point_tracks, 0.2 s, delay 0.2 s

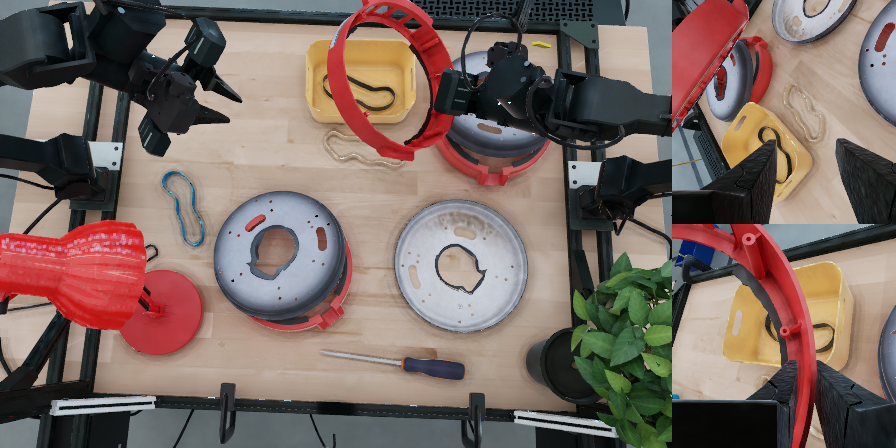R 185 -215 885, -56 -38 74, 80 -2 60, 8. L -150 -162 768, 73 19 65, -56 71 43, 31. Camera 1012, 1 -22 -98
0: (510.6, 106.9, 0.796)
1: (445.2, 88.9, 0.876)
2: (457.2, 91.1, 0.893)
10: (144.9, 75.3, 0.690)
11: (219.0, 121.6, 0.779)
12: (236.7, 92.2, 0.757)

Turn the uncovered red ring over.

0: (467.6, 86.7, 0.779)
1: (424.8, 83.2, 0.886)
2: (436.2, 81.3, 0.891)
10: (199.4, 85.2, 0.726)
11: (233.4, 141.5, 0.830)
12: (259.5, 120.8, 0.826)
